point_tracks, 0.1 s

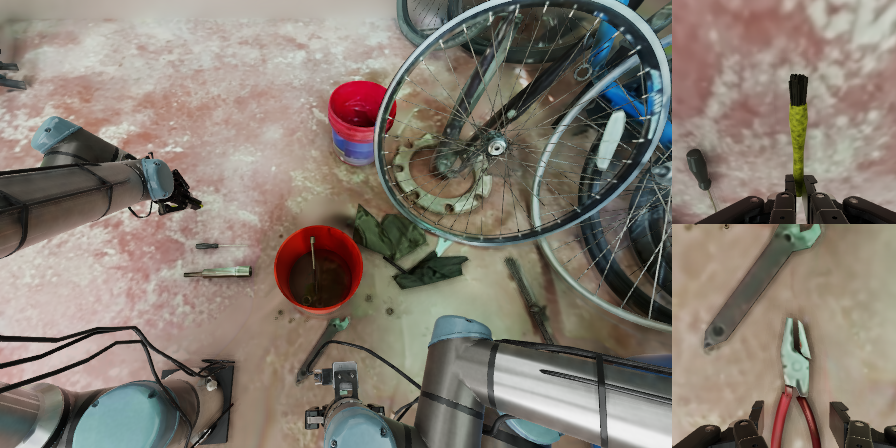R 13 377 577, -4 44 90, 100 -2 5, 56. L -385 -54 779, 47 36 81, -6 -90 44, 10. Camera 743, 3 -45 -89
0: (346.7, 420.8, 0.470)
1: (323.5, 411.4, 0.575)
2: (361.2, 409.5, 0.579)
10: (151.4, 183.3, 0.682)
11: (195.8, 199.6, 0.786)
12: (194.1, 209.0, 0.772)

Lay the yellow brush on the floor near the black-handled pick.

0: (346.7, 420.9, 0.470)
1: (323.7, 411.4, 0.575)
2: (361.0, 409.4, 0.579)
10: (155.1, 187.0, 0.697)
11: (197.9, 204.0, 0.798)
12: (196.8, 210.3, 0.789)
